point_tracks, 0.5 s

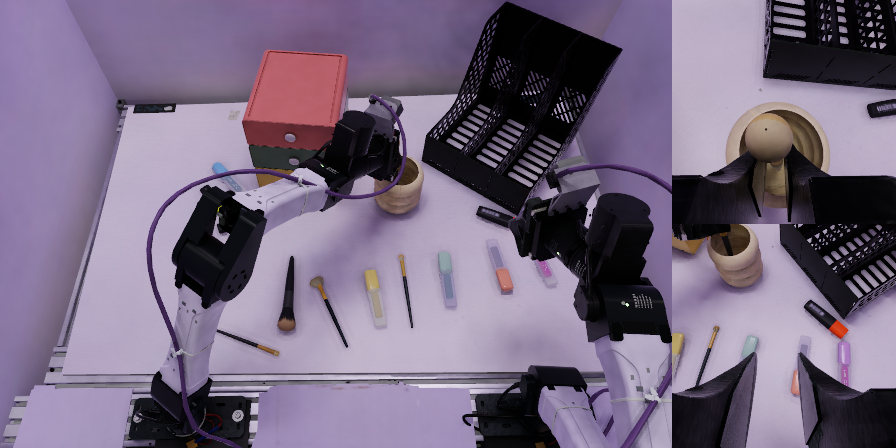R 301 -7 816, -27 -55 79, 96 -25 16, 33. L 124 -136 1040, 64 -38 67, 77 40 -50, 13. Camera 942, -3 -53 -85
0: (570.9, 265.4, 0.721)
1: (508.4, 223.7, 0.812)
2: (537.7, 215.6, 0.820)
10: (361.0, 176.1, 0.959)
11: (403.1, 160.4, 1.031)
12: (389.9, 155.1, 1.048)

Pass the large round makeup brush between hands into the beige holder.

0: (572.0, 258.7, 0.724)
1: (511.2, 215.6, 0.814)
2: (541.2, 207.6, 0.820)
10: (361.2, 175.5, 0.947)
11: (406.6, 160.4, 1.015)
12: (388.6, 152.9, 1.037)
